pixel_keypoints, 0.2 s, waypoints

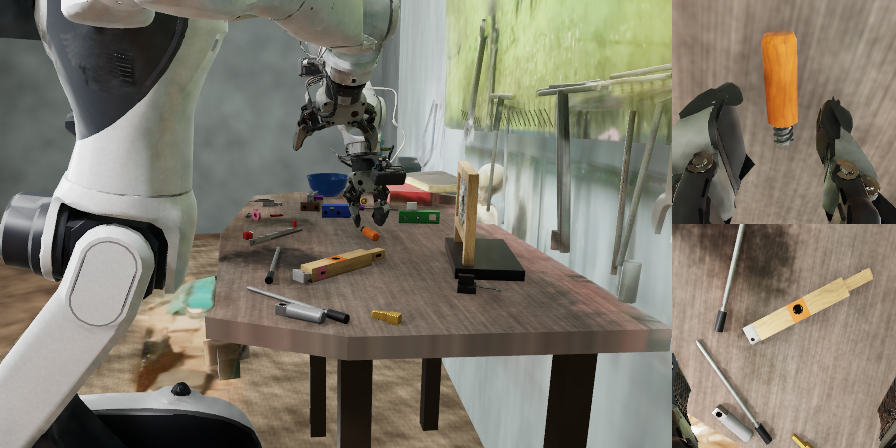R -7 -126 974, -16 66 73, 96 -7 27, 120. L 73 -4 1290, 8 100 -1, -95 7 -30, 41. Camera 336, 0 -97 -24

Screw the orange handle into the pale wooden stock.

R508300500456390500535387500 L528423501521504502544501501
